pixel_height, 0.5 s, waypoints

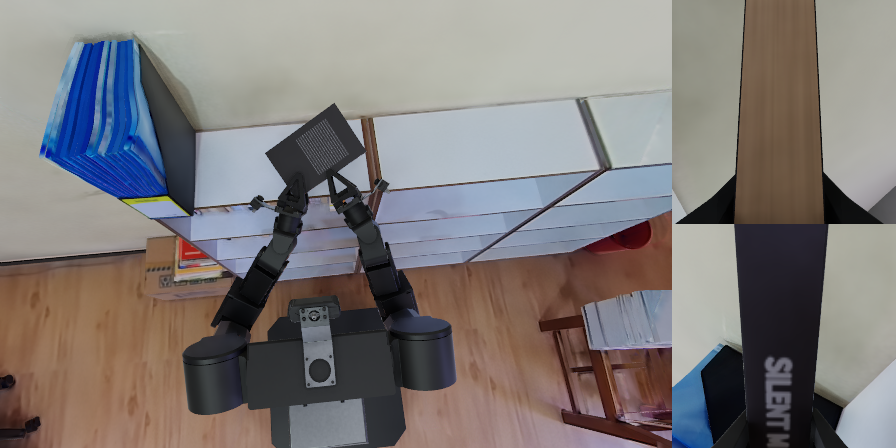R -17 821 399, -54 -35 77, 10 88 47, 27. L -97 829 395, 25 -46 85, -8 -89 -46, 29. Camera 1212, -1 95 31, 100 1 0

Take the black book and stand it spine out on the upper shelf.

R331174389500499500473 L299179382500500500527
